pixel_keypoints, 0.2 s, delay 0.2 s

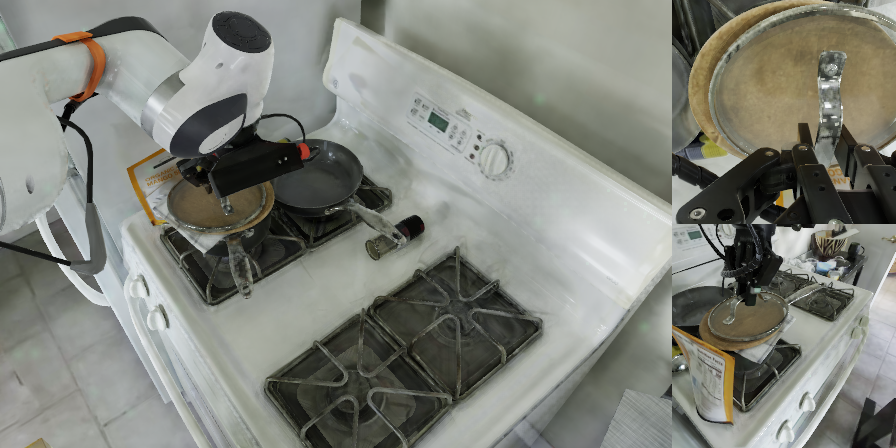R -203 -69 878, -29 43 85, -82 35 -45, 22. Camera 791, 0 -67 -74

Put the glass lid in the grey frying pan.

R385382502386437497375443509
